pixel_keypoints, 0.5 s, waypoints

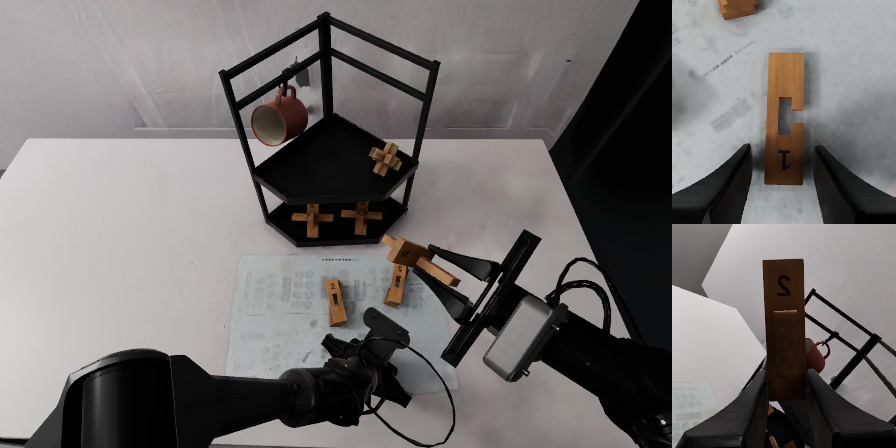R 110 46 430, -79 -51 35, 49 -86 -14, 24. L 68 245 676, 29 17 94, 80 50 -33, 40. Camera 715, -1 -57 -82

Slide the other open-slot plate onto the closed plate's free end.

R700660541603564526620534515 L523724501546713507530696494
